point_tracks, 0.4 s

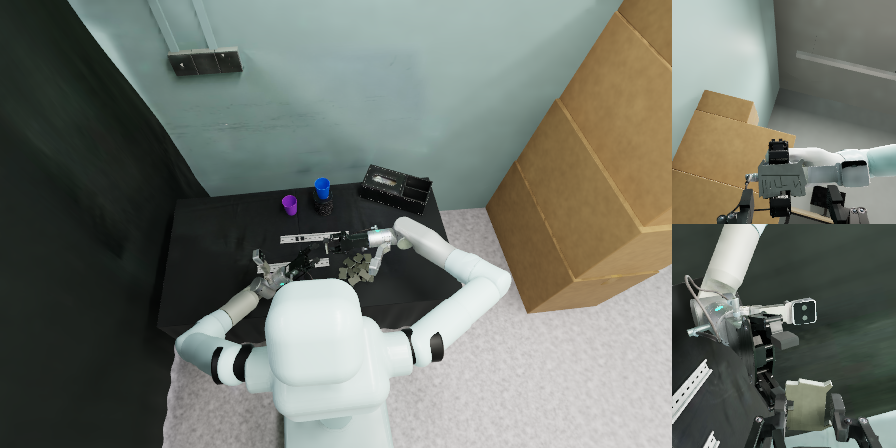R -24 71 1198, -99 13 1, -10 -75 -66, 36. L -72 100 1207, 76 -53 -38, 8 66 -75, 60. Camera 1336, -2 -52 -85
0: (364.0, 240.6, 1.197)
1: (329.7, 250.9, 1.216)
2: (327.8, 239.2, 1.180)
10: (290.0, 270.2, 1.253)
11: (315.3, 262.0, 1.177)
12: (314.4, 245.0, 1.237)

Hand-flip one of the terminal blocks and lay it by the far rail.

0: (363.9, 240.5, 1.197)
1: (329.5, 249.5, 1.212)
2: (328.0, 240.6, 1.184)
10: (294.2, 267.0, 1.250)
11: (320.1, 258.1, 1.176)
12: (319.0, 241.8, 1.236)
